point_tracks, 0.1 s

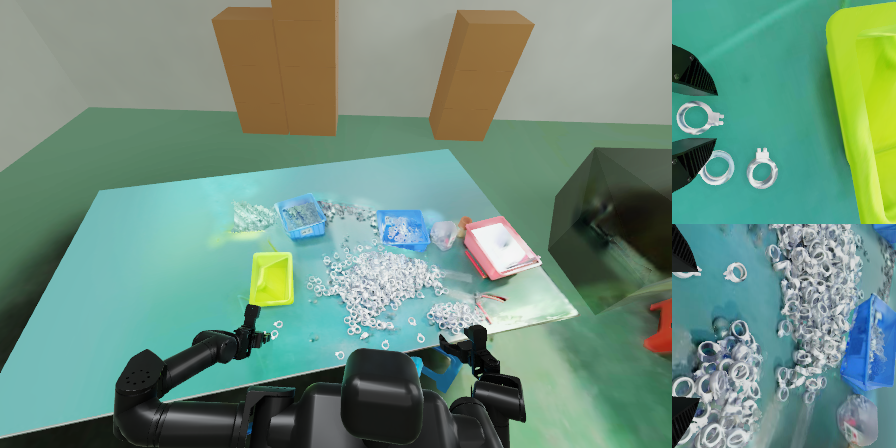R 443 418 1080, -17 -18 97, 98 -16 14, 94. L -307 463 1161, 7 28 96, 99 11 -11, 37. Camera 1196, 0 -66 -75
0: (470.1, 351.3, 0.964)
1: (436.8, 335.1, 1.073)
2: (464.1, 328.7, 1.088)
10: (251.8, 338.7, 1.046)
11: (268.8, 336.4, 1.158)
12: (255.7, 334.2, 1.164)

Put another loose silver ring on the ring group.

10: (251.9, 338.2, 1.036)
11: (269.1, 336.0, 1.148)
12: (255.8, 333.8, 1.155)
